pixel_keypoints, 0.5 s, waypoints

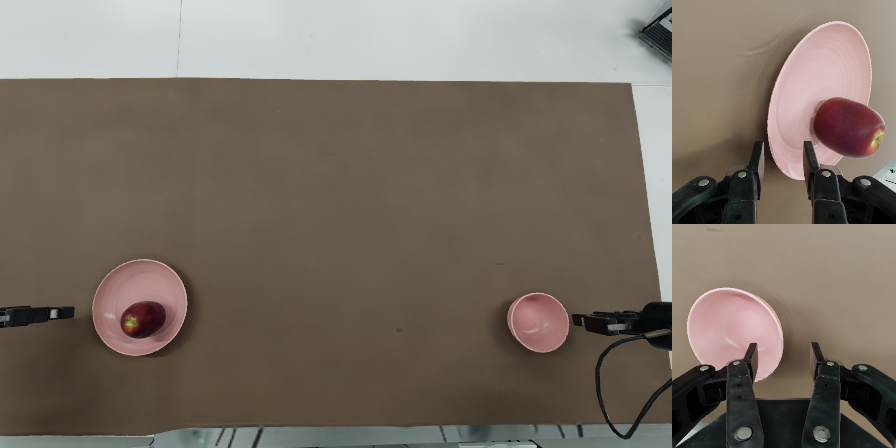R 491 184 648, -22 19 96, 97 -3 23, 47. L -532 173 653, 64 10 76, 76 -16 -62, 31. Camera 759, 2 -15 -99

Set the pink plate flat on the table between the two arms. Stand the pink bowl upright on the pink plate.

R786651594714643579737638577 L188638589269626575261626577
